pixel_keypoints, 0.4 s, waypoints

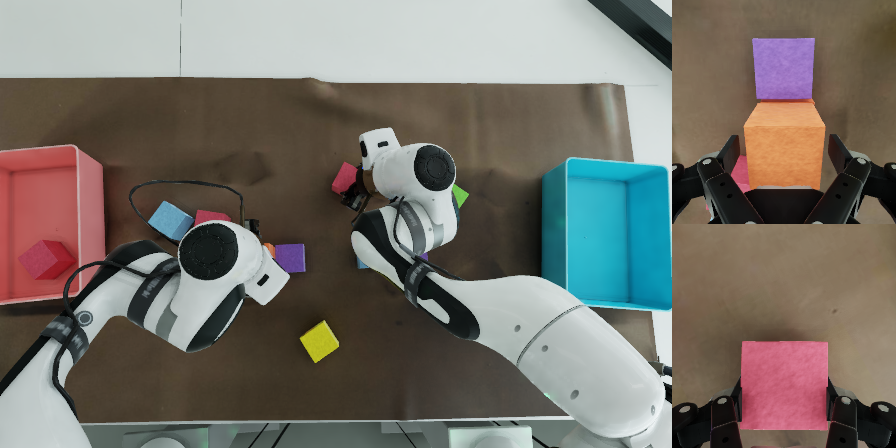R 35 -97 876, -33 -4 94, 46 -88 13, 61. L -166 73 786, -3 12 99, 4 99 -12, 87. Camera 899, 3 -13 -99

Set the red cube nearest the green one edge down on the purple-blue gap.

R538432481512449487521427481 L407550476420594478420512480
